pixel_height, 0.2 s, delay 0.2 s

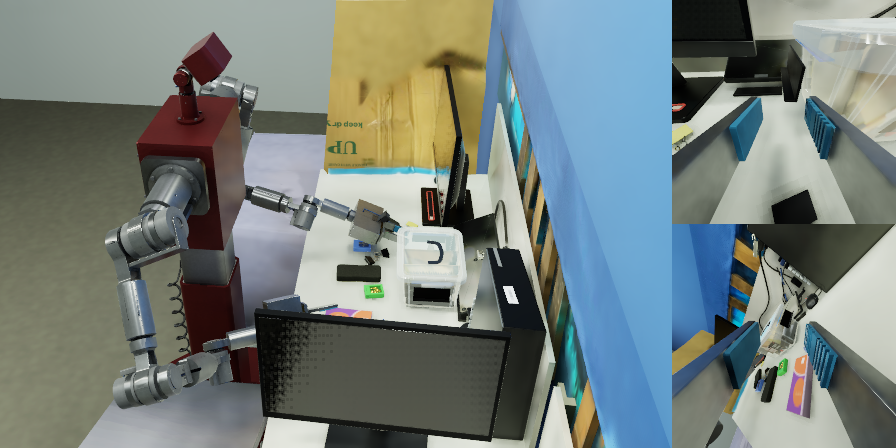R -7 1176 1318, 92 5 39, 17 84 -51, 40. L 205 1243 1752, 93 34 -14, -15 0 -99, 39. Camera 1314, 0 56 83, 100 0 0

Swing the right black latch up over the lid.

R359318107468509493501 L404236071500500500501
